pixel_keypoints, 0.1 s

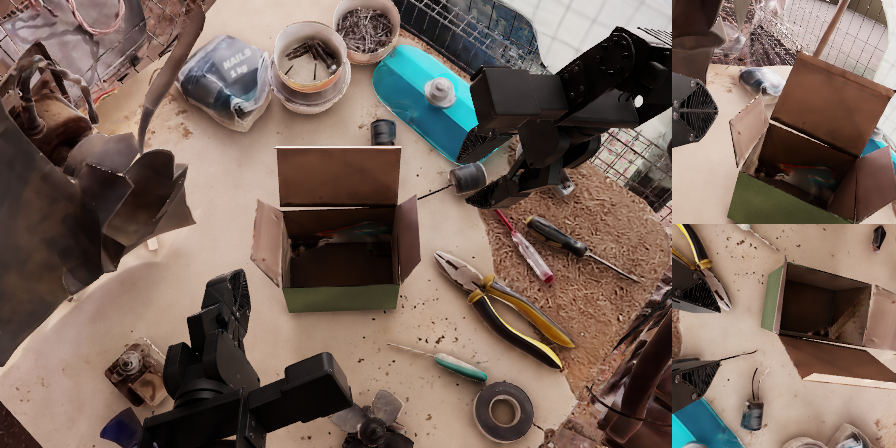R 154 -57 748, -41 32 85, -16 -95 28, 44. L -108 60 695, 0 -59 81, 40 74 54, 0. Camera 831, 0 -36 -93

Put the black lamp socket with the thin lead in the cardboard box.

R712352541649465535634380536 L369755501390620495378603494
